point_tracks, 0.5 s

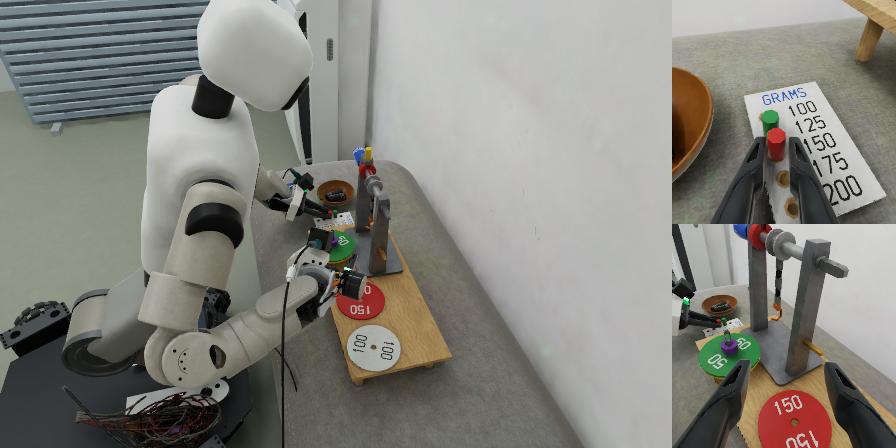R 7 53 827, 38 -44 81, 92 24 -30, 46. L -24 -27 1251, 93 31 19, -6 66 -75, 10. Camera 827, 0 -75 -66
0: (311.4, 291.4, 0.729)
1: (323.0, 249.0, 0.837)
2: (357.0, 258.4, 0.817)
10: (284.8, 199.7, 1.228)
11: (326.5, 217.4, 1.240)
12: (327.4, 210.4, 1.262)

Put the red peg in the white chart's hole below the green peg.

0: (311.3, 291.3, 0.729)
1: (323.0, 249.0, 0.837)
2: (356.9, 258.4, 0.817)
10: (285.0, 200.3, 1.228)
11: (326.9, 217.1, 1.243)
12: (327.5, 212.3, 1.258)
